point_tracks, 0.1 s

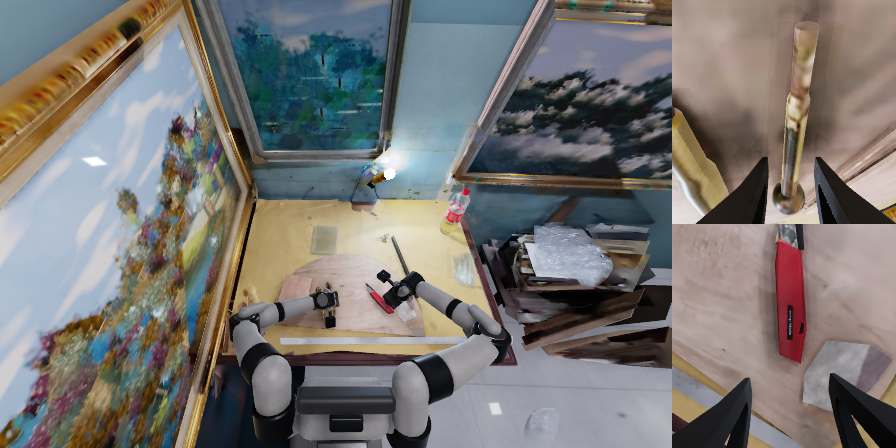R 231 314 1152, -16 48 86, 76 -50 42, 49. L -65 352 1245, -31 32 89, -94 5 -35, 28. Camera 1223, 2 -62 -79
0: (401.6, 291.5, 1.049)
1: (385.6, 304.3, 1.138)
2: (396.8, 294.3, 1.166)
10: (329.4, 300.0, 1.137)
11: (316.5, 302.8, 1.236)
12: (326.6, 301.2, 1.253)

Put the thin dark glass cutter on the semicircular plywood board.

0: (401.6, 291.4, 1.049)
1: (385.4, 304.4, 1.138)
2: (396.8, 294.2, 1.167)
10: (328.9, 296.9, 1.105)
11: (315.4, 300.1, 1.203)
12: (326.1, 298.4, 1.220)
